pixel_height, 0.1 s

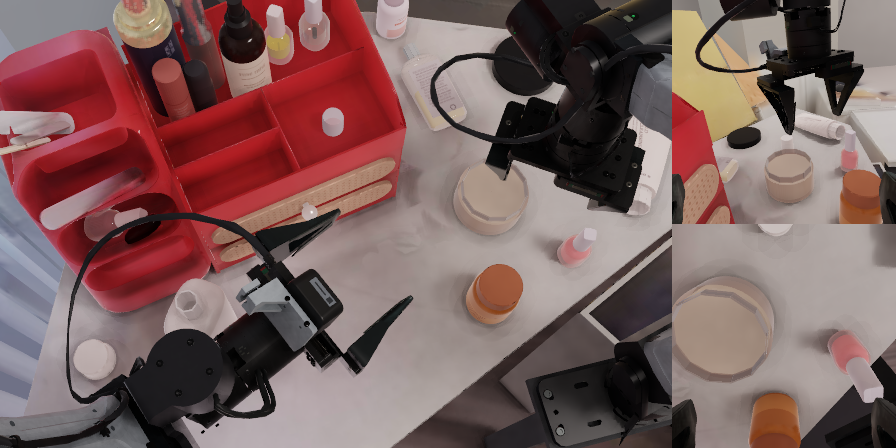R 214 713 308, 1 100 -1, 93 -1 -37, 88. L 23 655 206, 78 -4 63, 63 9 -77, 98. Camera 829, 0 94 35, 100 0 0

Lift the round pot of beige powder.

R523167117501484502510 L364258185502499497501
